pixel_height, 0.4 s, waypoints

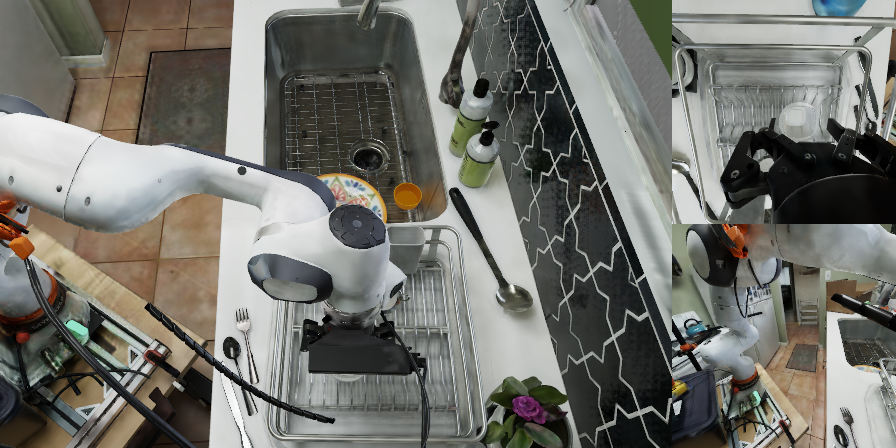R 21 867 248, -1 98 -18, -100 -1 2, 89. Camera 965, 0 86 51, 100 0 0

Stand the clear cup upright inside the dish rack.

R336333198500498500500
